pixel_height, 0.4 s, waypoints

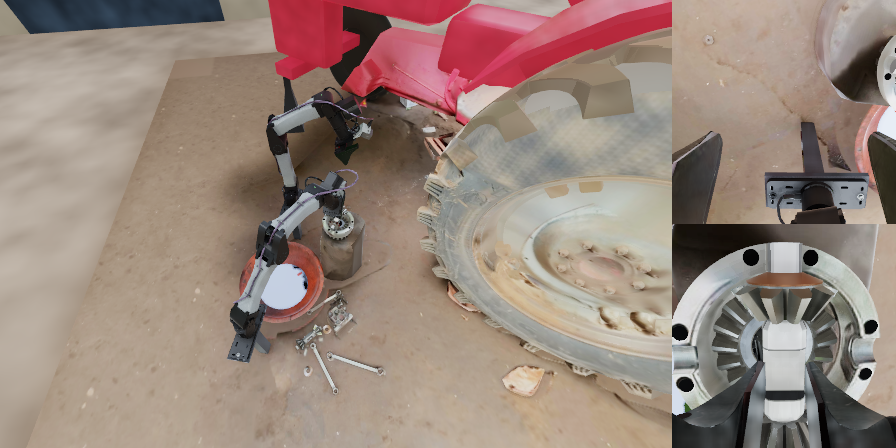R 4 921 737, 33 84 44, 91 -16 -37, 23. L 48 740 925, 48 87 -7, -15 0 -99, 87. Camera 1354, 0 80 60, 100 0 0

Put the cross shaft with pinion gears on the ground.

R338212457506500495477 L348155614
